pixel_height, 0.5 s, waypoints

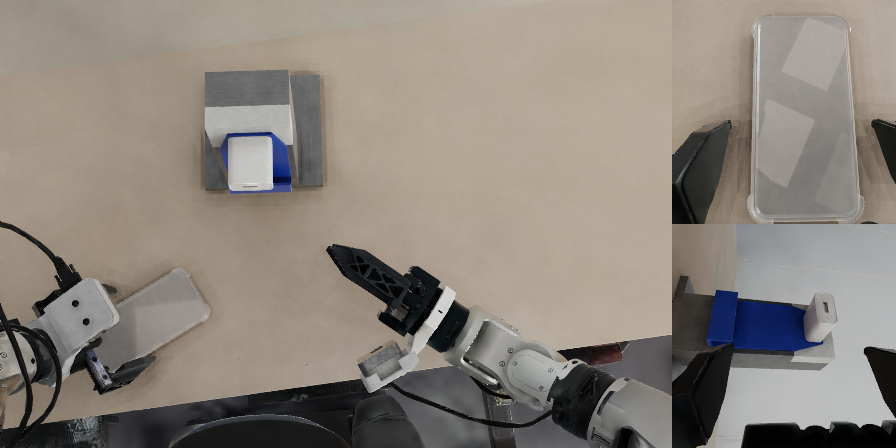R 4 813 174, -83 -11 55, 0 -98 -19, 80. L -218 913 118, 54 77 34, 53 -1 -85, 80. Camera 935, 0 97 24, 100 0 0

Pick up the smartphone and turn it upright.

R340255122500500500501 L132327014500500499460
